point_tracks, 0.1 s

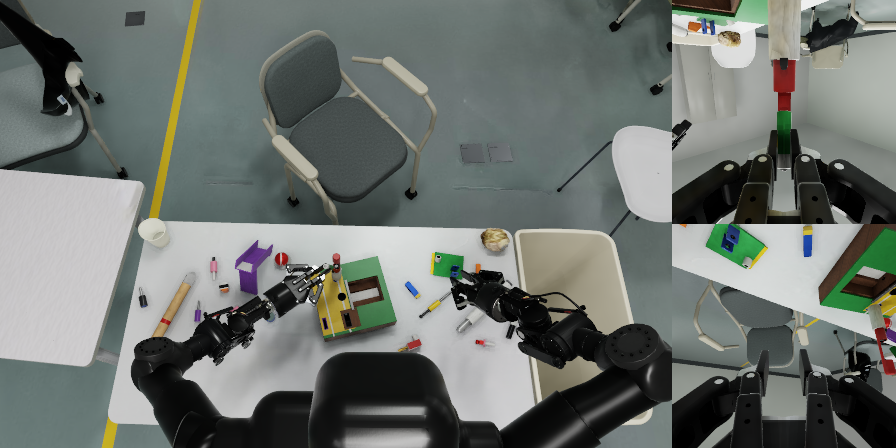R 304 133 1155, -35 -26 90, -86 47 -20, 30. L -30 121 1243, 79 -50 35, -61 -72 33, 13. Camera 1372, 0 -41 -91
0: (490.8, 297.7, 1.047)
1: (467.7, 273.2, 1.160)
2: (451.1, 283.2, 1.150)
10: (287.4, 294.9, 1.201)
11: (321.0, 265.0, 1.249)
12: (328.5, 274.3, 1.238)

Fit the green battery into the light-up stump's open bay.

0: (490.7, 297.7, 1.047)
1: (467.6, 273.2, 1.160)
2: (451.1, 283.1, 1.150)
10: (289.1, 293.2, 1.205)
11: (324.0, 265.0, 1.249)
12: (328.6, 270.7, 1.242)
